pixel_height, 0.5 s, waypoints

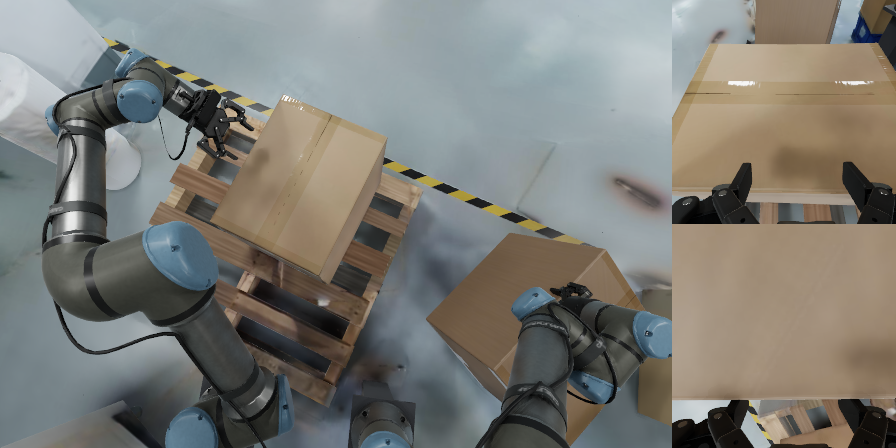R 480 998 8, -16 97 17, -72 0 -69, 88. L -295 894 426, 62 72 -30, -43 0 -90, 88. Camera 1326, -5 97 22, 100 6 0

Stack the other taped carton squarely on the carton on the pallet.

R549310336503500503500 L245145432
